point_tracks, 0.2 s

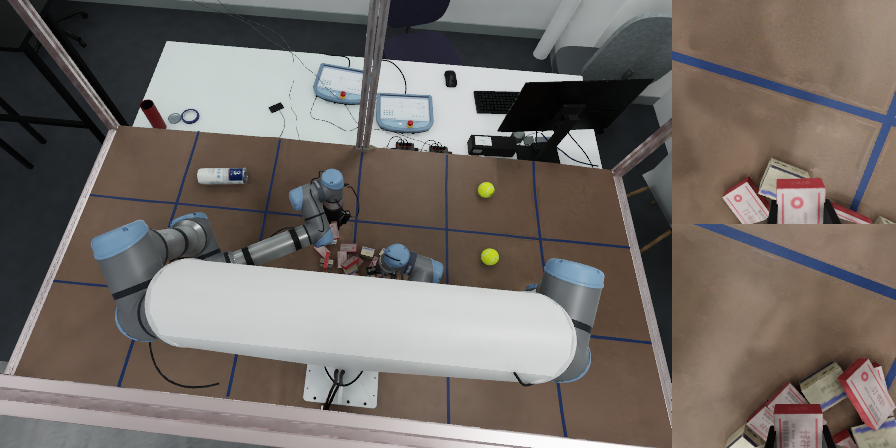R 172 181 1553, -8 27 96, -97 22 -14, 38. L -11 16 1629, 1 57 82, 98 -16 10, 38. Camera 1573, 1 -43 -90
0: (386.5, 265.3, 1.437)
1: (387.3, 268.8, 1.557)
2: (373.1, 272.2, 1.549)
10: (333.0, 210.5, 1.530)
11: (340.3, 226.9, 1.632)
12: (326.4, 229.1, 1.626)

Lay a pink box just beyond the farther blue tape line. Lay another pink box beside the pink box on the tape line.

0: (384.0, 260.5, 1.447)
1: (380.4, 265.5, 1.564)
2: (375.6, 266.8, 1.561)
10: (331.5, 208.5, 1.537)
11: (334.6, 225.5, 1.637)
12: (329.8, 226.5, 1.635)
